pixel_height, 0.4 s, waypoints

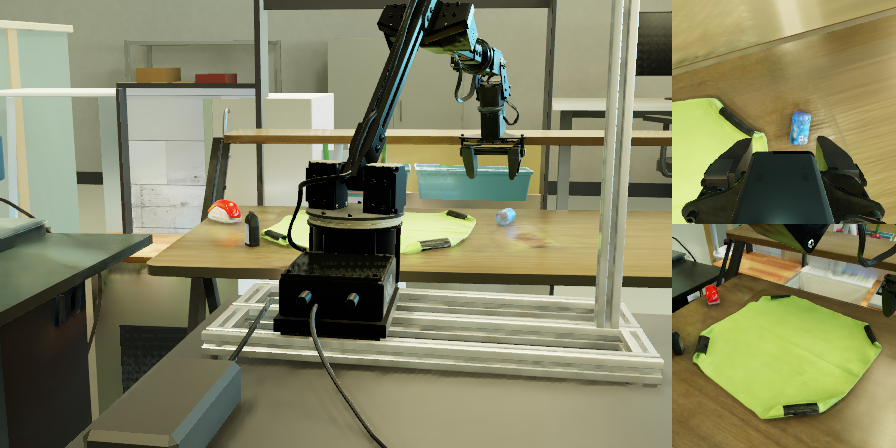R 236 168 1264, 8 99 13, 93 -3 -38, 51. Camera 250, 0 19 98, 100 1 0

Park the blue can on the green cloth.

R503185059497511503500
